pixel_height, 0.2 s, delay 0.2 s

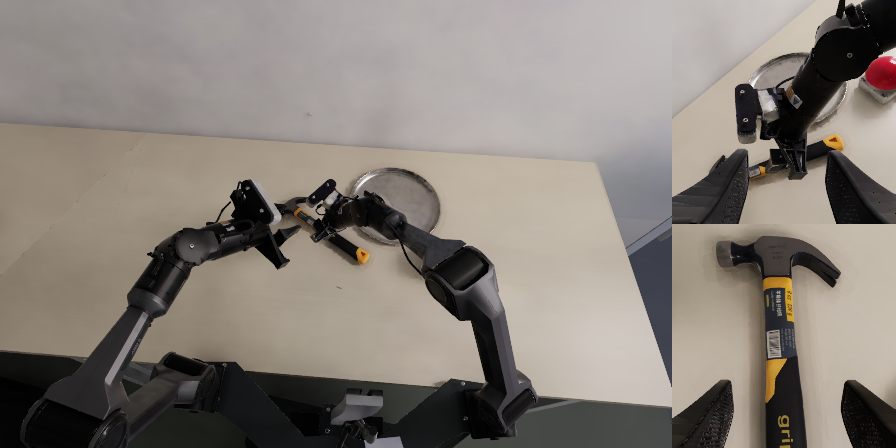R -9 889 531, -42 83 38, 67 0 74, 62. L -80 660 394, 64 52 57, 57 19 -80, 44. Camera 959, 2 86 50, 100 -2 0

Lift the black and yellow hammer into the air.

R322223044495492495499 L287220299500500500499
